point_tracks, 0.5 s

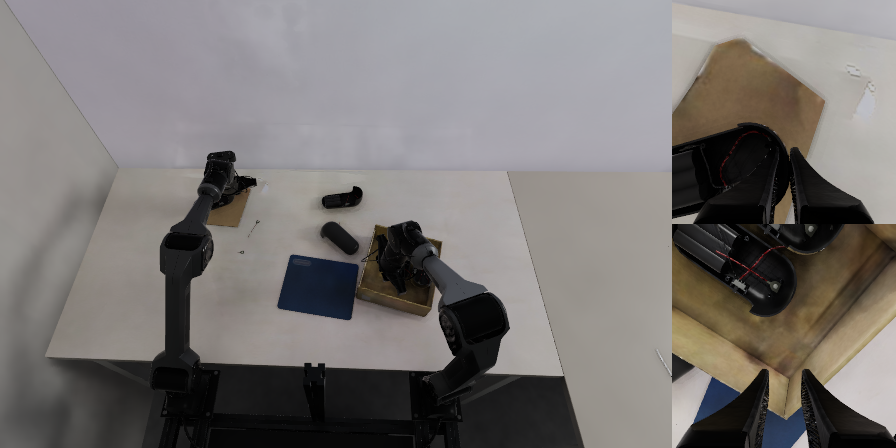R 136 135 1033, -8 48 87, 28 85 -44, 23. L -329 -107 1219, -10 14 98, 98 -15 12, 7. Camera 1053, 2 -54 -84
0: (395.4, 255.8, 0.928)
1: (383.4, 266.7, 1.043)
2: (388.7, 281.0, 1.024)
10: (226.0, 181.1, 1.100)
11: (237.4, 190.1, 1.220)
12: (228.7, 191.3, 1.217)

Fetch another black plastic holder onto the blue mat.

0: (395.6, 254.9, 0.925)
1: (383.3, 265.5, 1.040)
2: (389.0, 280.1, 1.021)
10: (225.5, 179.9, 1.088)
11: (235.7, 189.6, 1.208)
12: (229.2, 190.5, 1.205)
